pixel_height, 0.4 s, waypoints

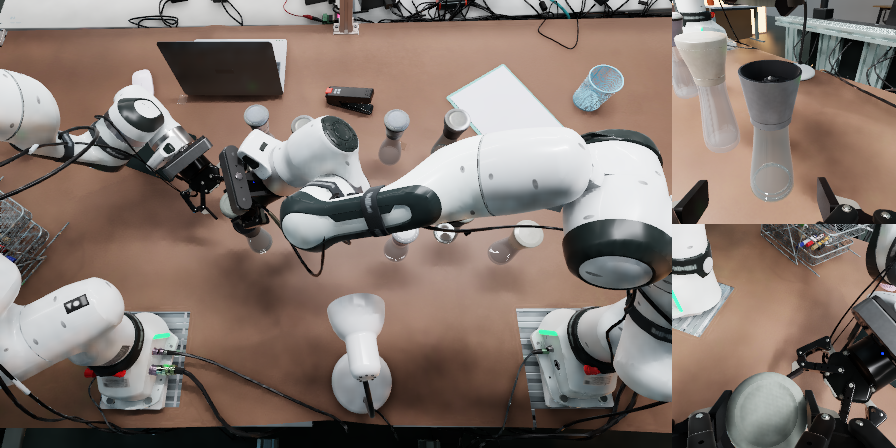R -243 806 314, -69 72 -6, -26 -18 95, 64. L -285 937 360, 62 46 -63, -70 -2 -71, 89. Camera 1044, -2 95 32, 100 2 0

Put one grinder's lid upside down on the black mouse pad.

R220193246524482517459 L216187160483498489501
